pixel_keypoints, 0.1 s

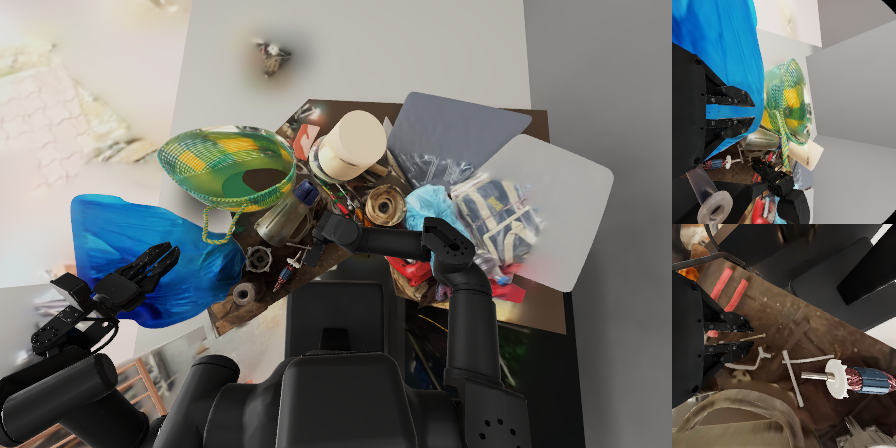R -37 45 957, 0 15 99, -88 -48 7, 19. L -421 65 611, 36 -64 68, 90 42 -8, 21. Camera 967, 0 -15 -99

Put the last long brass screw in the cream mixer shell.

R490513502494520502487515502 L292596500342542500330534500
